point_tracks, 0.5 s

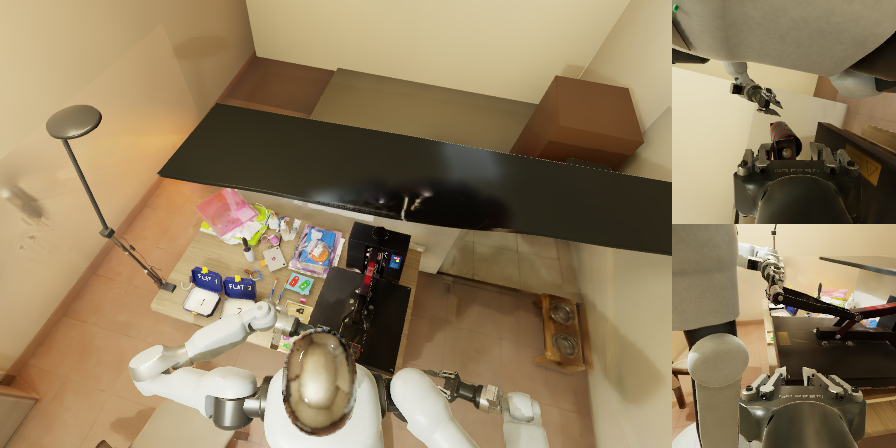R 287 507 1090, -82 -10 57, 44 -74 51, 23. L 26 418 1120, 94 34 1, -26 68 69, 52. Camera 1455, 1 -56 -83
0: (458.3, 388.8, 1.022)
1: (419.4, 381.3, 1.079)
2: (423.4, 368.7, 1.101)
10: (310.9, 333.5, 1.118)
11: (340.8, 349.6, 1.144)
12: (346.5, 340.7, 1.095)

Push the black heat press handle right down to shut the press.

0: (458.3, 388.9, 1.022)
1: (419.4, 381.4, 1.079)
2: (423.5, 368.6, 1.101)
10: (314.2, 337.8, 1.156)
11: (340.2, 352.3, 1.202)
12: (348.0, 348.6, 1.146)
